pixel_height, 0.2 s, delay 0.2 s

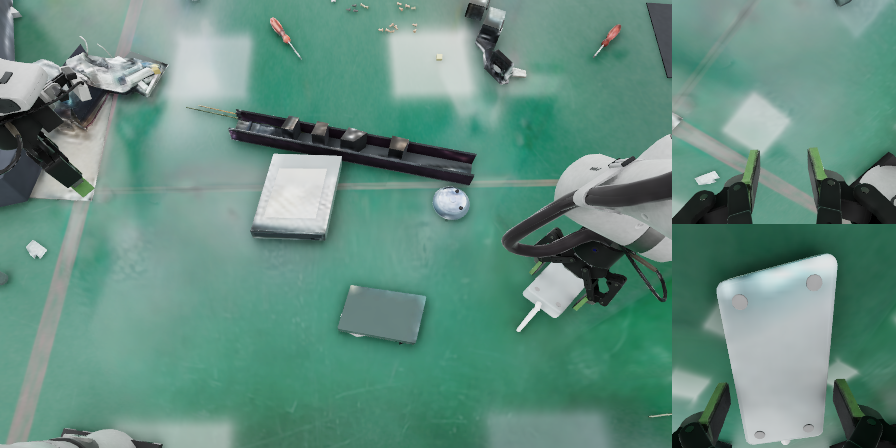R 415 806 249, -20 94 -29, 66 -9 -75, 90. L -422 617 374, 21 97 -12, 69 -23 -69, 46. Camera 851, 0 90 43, 100 0 0

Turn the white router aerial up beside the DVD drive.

R554289040502500501501 L078181234500500500499
